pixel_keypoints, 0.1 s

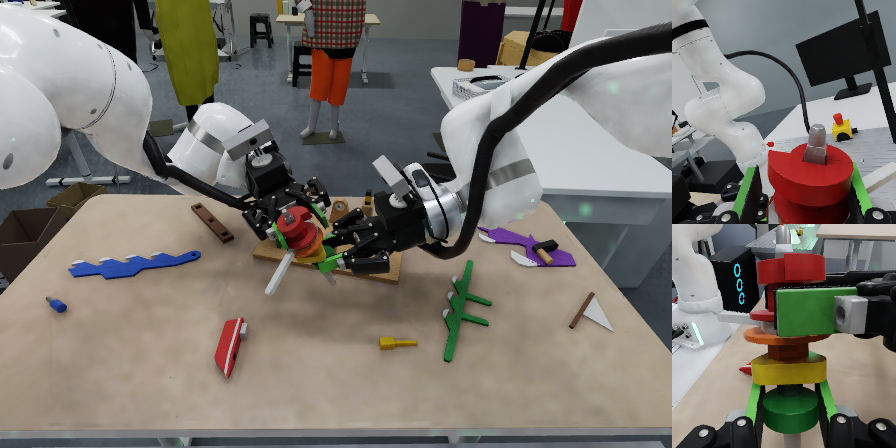R -22 50 597, -94 33 -9, -28 -61 75, 40. L -48 9 551, 42 52 -74, -87 47 -17, 62. Camera 557, 2 -79 -61

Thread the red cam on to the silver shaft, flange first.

R556514507489558535486546485 L440443528441513535486478532
